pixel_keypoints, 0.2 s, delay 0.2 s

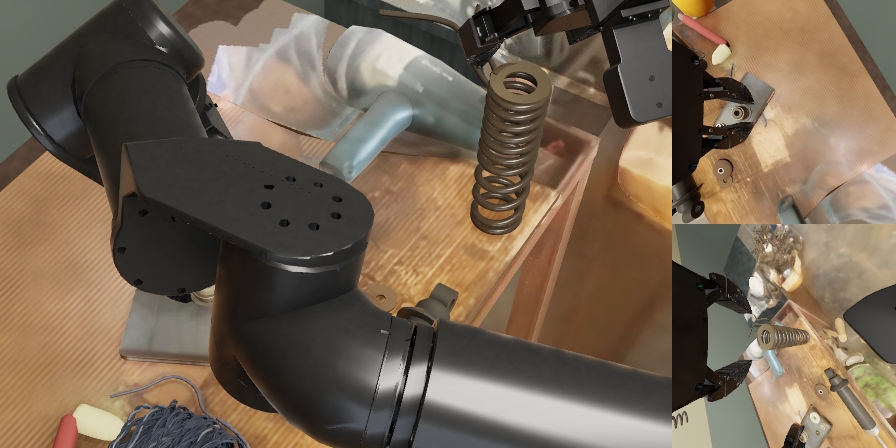R 169 -164 966, -17 17 97, -94 26 -21, 87. L -129 53 1028, -4 57 82, 90 -34 28, 34. Camera 885, 0 -63 -78

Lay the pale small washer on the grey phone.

R734156500739211500629252500 L346489507376582505334607507
